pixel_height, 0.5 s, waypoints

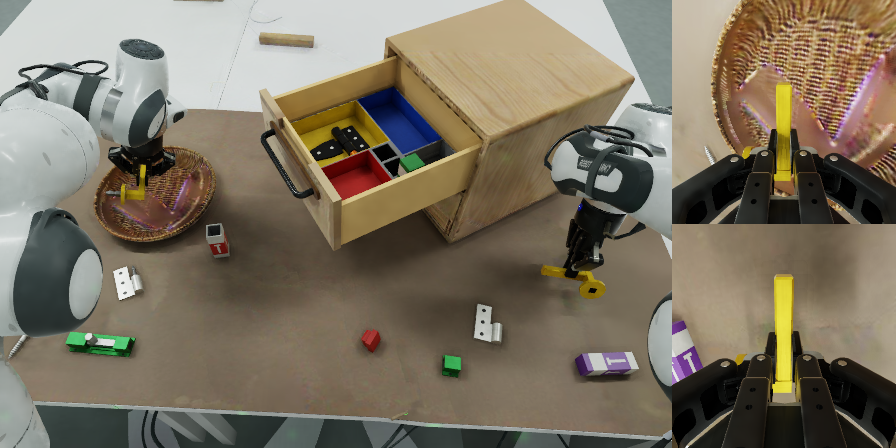R 472 796 443, -7 95 -30, 17 30 94, 13. L -434 767 657, -33 94 -3, 93 33 16, 13. Camera 862, 0 82 57, 100 0 0

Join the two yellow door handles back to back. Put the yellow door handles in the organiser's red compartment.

R575269078500501498488 L140177107497502500489
